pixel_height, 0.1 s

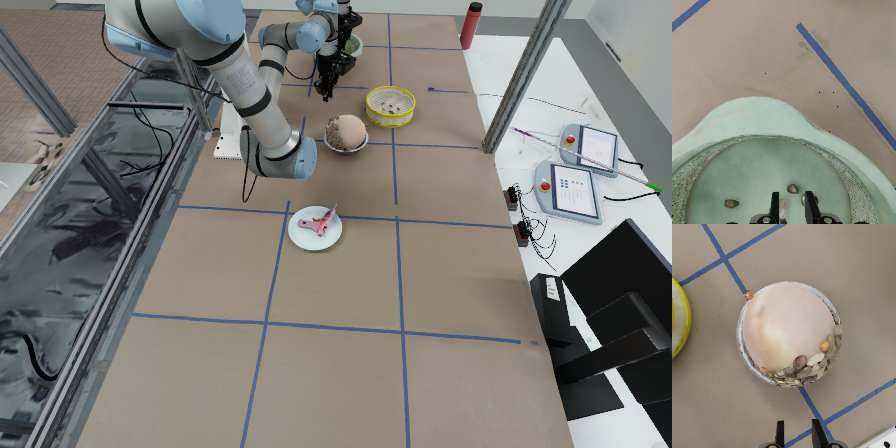R -32 784 1151, 0 100 0, -56 0 -83, 27. L 25 876 1678, 0 100 1, -70 1 -71, 25. Camera 995, 0 82 58, 100 0 0

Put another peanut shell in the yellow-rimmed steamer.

R328097211500500500501 L333056054499500500501
